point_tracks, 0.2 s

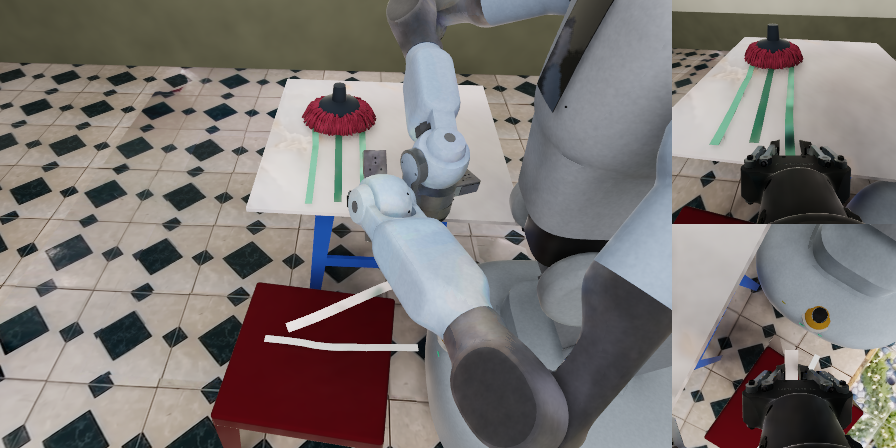R 162 106 964, -3 73 68, 44 62 -65, 20. L 65 -54 1024, -2 -7 100, 100 -3 2, 33. Camera 692, 0 -72 -70
0: (423.4, 233.9, 0.882)
1: (409.0, 268.7, 0.977)
2: (419.7, 282.2, 0.951)
10: (371.0, 201.0, 0.904)
11: (377.7, 199.3, 1.025)
12: (353.7, 199.9, 1.023)

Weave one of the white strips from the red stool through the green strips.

0: (423.2, 232.8, 0.882)
1: (410.4, 269.5, 0.974)
2: (418.1, 279.1, 0.955)
10: (370.7, 204.7, 0.909)
11: (377.1, 202.7, 1.029)
12: (353.8, 203.3, 1.028)
